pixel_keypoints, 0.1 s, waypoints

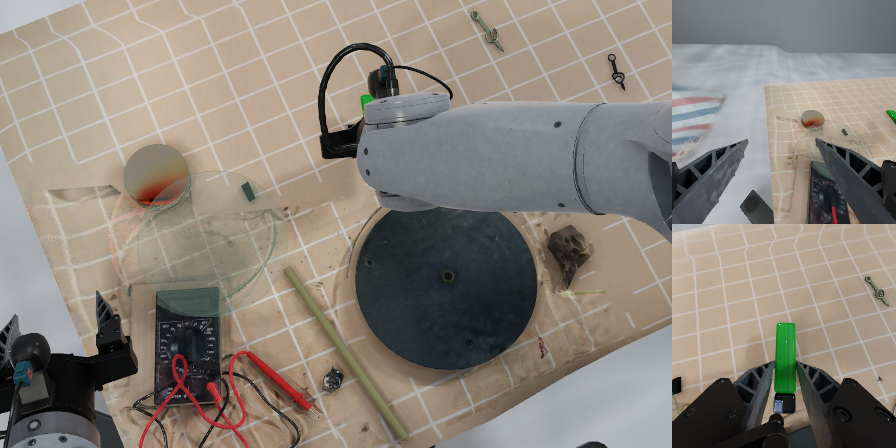R 48 -104 1071, -7 -15 99, 99 -15 4, 23. L -264 88 889, -22 -60 77, 96 -28 5, 78. Camera 1052, 0 -27 -96

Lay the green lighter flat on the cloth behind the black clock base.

R554385510533375510550371509
